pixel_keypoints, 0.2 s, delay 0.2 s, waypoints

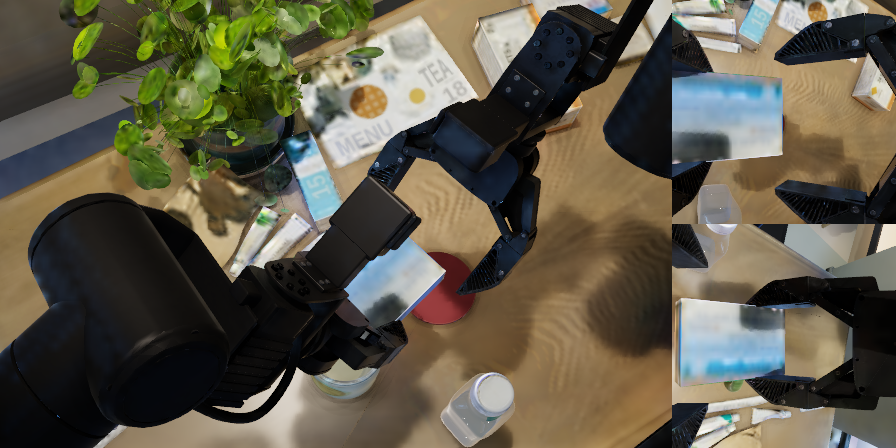R 64 32 730, -46 71 53, -71 -65 27, 108. L 25 74 731, 35 1 94, 70 66 -27, 74. Camera 882, 0 -38 -92

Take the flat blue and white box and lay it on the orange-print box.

R628427511610635510512502510 L479634497560662499495567496
